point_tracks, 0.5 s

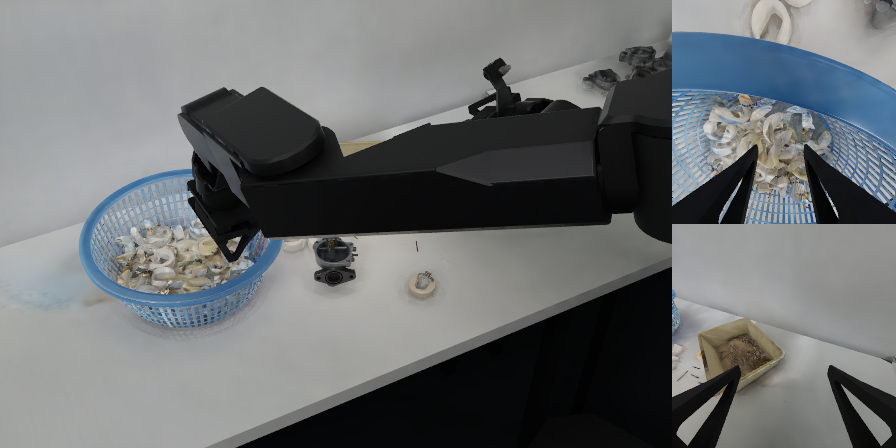R 200 -164 1339, -74 -10 66, 61 -51 61, 99. L -159 27 1180, -7 72 69, 52 62 -59, 51. Camera 839, 0 -77 -64
0: (525.4, 124.6, 1.260)
1: (439.8, 139.7, 1.303)
2: (477.7, 107.7, 1.375)
10: (222.9, 179.8, 1.097)
11: (236.0, 259.0, 1.160)
12: (214.2, 227.8, 1.201)

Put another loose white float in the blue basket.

10: (261.9, 114.4, 1.090)
11: (268.2, 199.2, 1.149)
12: (247.7, 168.1, 1.193)
